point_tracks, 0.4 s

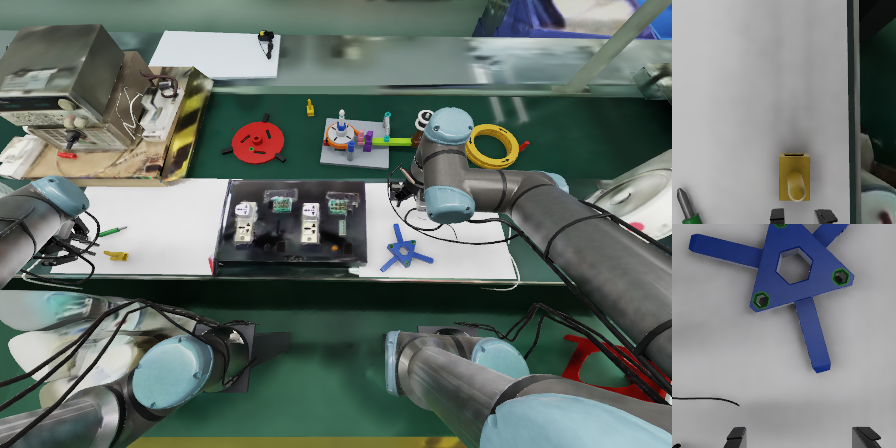R 213 -58 725, 5 36 93, -99 -7 8, 62. L -668 67 684, 0 38 93, -3 93 -38, 20. Camera 753, 0 -38 -93
0: (421.3, 182.4, 0.613)
1: (424.6, 204.8, 0.722)
2: (395.7, 203.0, 0.728)
10: (42.1, 233.5, 0.573)
11: (87.0, 255.8, 0.676)
12: (92.9, 241.6, 0.691)

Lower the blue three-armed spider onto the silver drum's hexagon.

0: (416.8, 214.6, 0.619)
1: (417.9, 229.3, 0.733)
2: (390.7, 234.0, 0.727)
10: (42.2, 233.6, 0.573)
11: (87.1, 255.9, 0.676)
12: (93.0, 241.7, 0.692)
